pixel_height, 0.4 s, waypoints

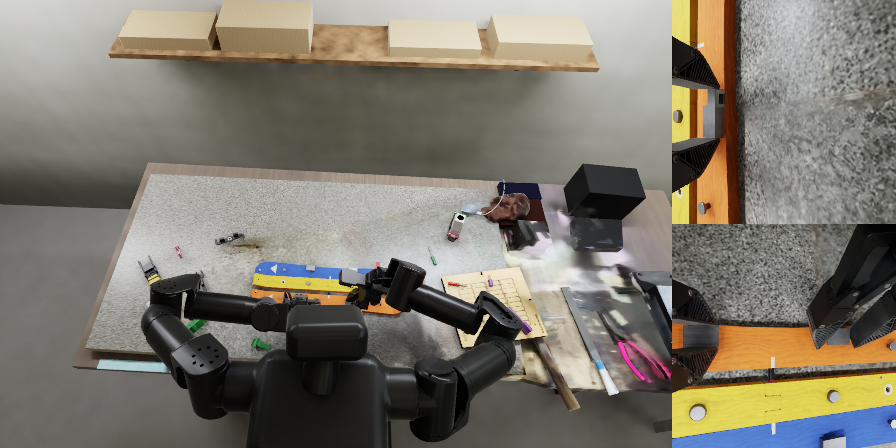R 48 1312 500, -42 91 2, 7 0 100, 20. L -99 1312 508, 3 86 50, -100 0 7, 46. Camera 1344, 0 85 53, 100 0 0

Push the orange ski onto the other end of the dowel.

R350303031500500500480 L307301031500500500455
